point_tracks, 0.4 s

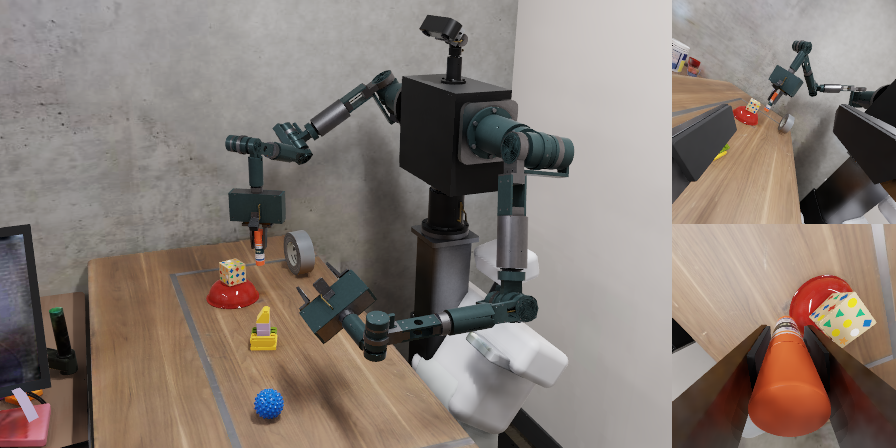R -219 55 1998, 0 94 35, -99 -6 16, 25. L -45 130 1621, -43 -44 79, 77 -63 7, 80. Camera 914, 0 -94 -34
0: (257.3, 203.4, 1.956)
1: (266.8, 243.9, 1.994)
2: (251.4, 243.0, 2.001)
10: (339.2, 308.0, 1.526)
11: (333.1, 266.6, 1.625)
12: (299.7, 294.3, 1.617)

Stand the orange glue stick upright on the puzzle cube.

0: (230.2, 197.3, 1.968)
1: (237.5, 237.7, 2.006)
2: (227.4, 237.0, 2.011)
10: (339.2, 308.1, 1.526)
11: (333.0, 266.8, 1.624)
12: (299.8, 294.4, 1.617)
